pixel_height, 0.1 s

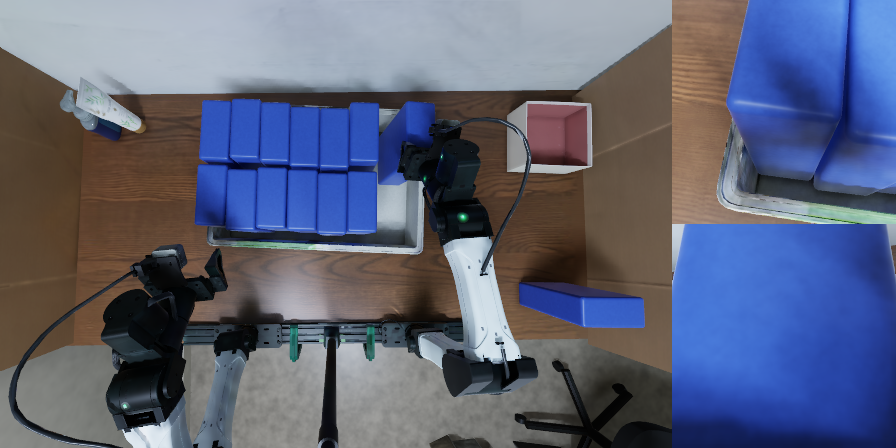R 193 622 215, -11 65 76, 98 17 -1, 68. L -292 568 -37, -8 68 73, 99 1 10, 93. Camera 867, 0 100 6, 100 0 0

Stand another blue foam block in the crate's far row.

R416149239499499501488 L195257298500500500501
